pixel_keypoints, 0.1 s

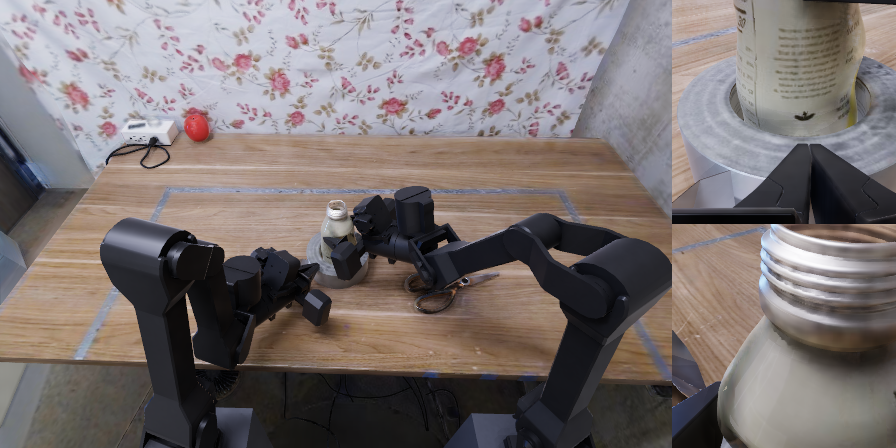R 5 13 733, -76 -17 62, 59 -56 58, 62. L -43 88 737, 63 -37 68, 76 47 -45, 0. Camera 656, -1 -69 -73

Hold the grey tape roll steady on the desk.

R554528500496519516509502484 L433613499482572502475564502
